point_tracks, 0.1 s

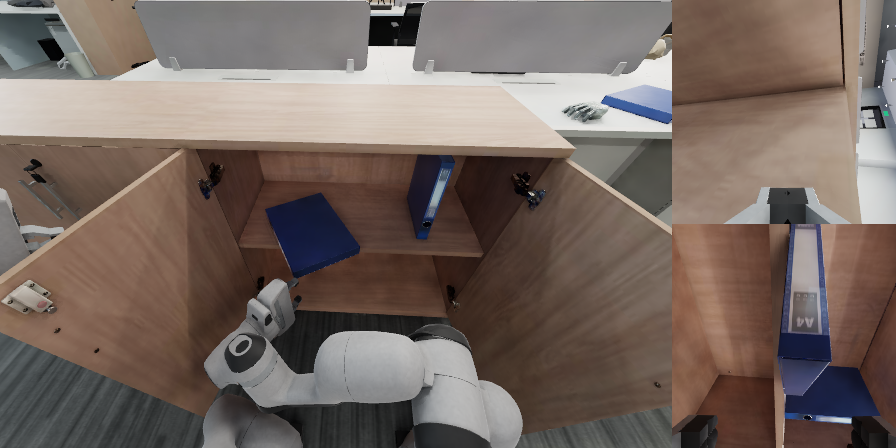R -119 202 757, 60 -54 60, -1 -75 -66, 75. L -500 23 453, 69 -19 70, 32 -79 -52, 0. Camera 1168, 0 -70 -71
0: (265.7, 322.4, 0.685)
1: (298.1, 300.3, 0.788)
2: (294.3, 282.0, 0.725)
10: (-63.2, 255.2, 0.369)
11: (55.4, 232.5, 0.448)
12: (58.4, 241.1, 0.459)

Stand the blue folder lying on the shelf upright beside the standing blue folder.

0: (263.4, 320.3, 0.682)
1: (296.2, 296.7, 0.784)
2: (292.3, 279.8, 0.716)
10: (-63.2, 255.3, 0.369)
11: (55.5, 232.6, 0.448)
12: (58.4, 241.1, 0.459)
